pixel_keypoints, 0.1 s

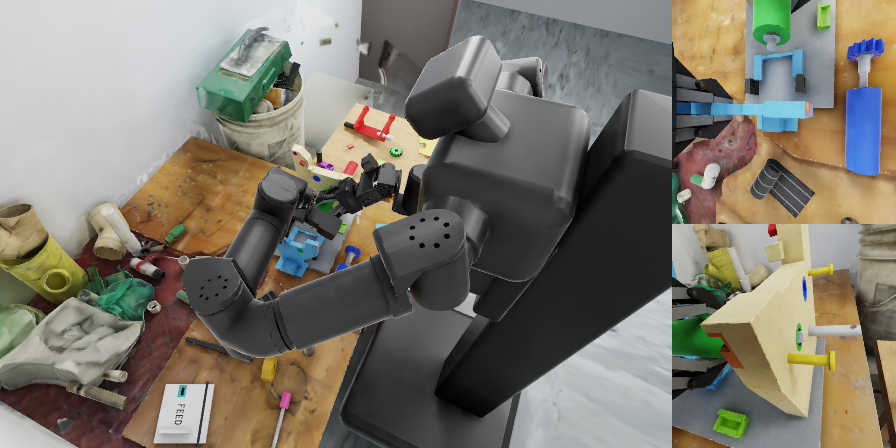R -39 -43 1146, -79 33 53, 59 64 49, 44. L -141 32 1056, -23 49 84, -37 76 -54, 12. Camera 1028, 0 -58 -82

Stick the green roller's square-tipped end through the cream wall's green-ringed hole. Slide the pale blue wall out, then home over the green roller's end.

R522450504485470513489477494 L451482500443523503447514497
